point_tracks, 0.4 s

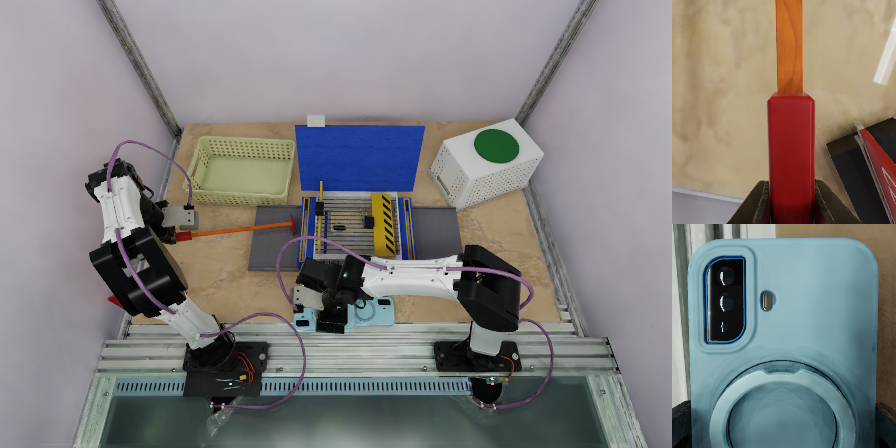R -29 219 906, -27 51 81, 0 -84 54, 75. L -414 34 928, 9 47 88, 23 85 -48, 16. Camera 949, -1 -50 -87
0: (337.6, 296.0, 0.809)
1: (323.6, 332.7, 0.881)
2: (324.4, 295.1, 0.932)
10: (145.7, 213.8, 0.823)
11: (171.7, 243.6, 0.920)
12: (171.4, 231.3, 0.937)

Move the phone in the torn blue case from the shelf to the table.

0: (321.8, 291.1, 0.813)
1: (304.7, 323.1, 0.890)
2: (306.7, 289.6, 0.932)
10: (145.6, 213.9, 0.823)
11: (171.7, 240.9, 0.923)
12: (171.5, 234.1, 0.933)
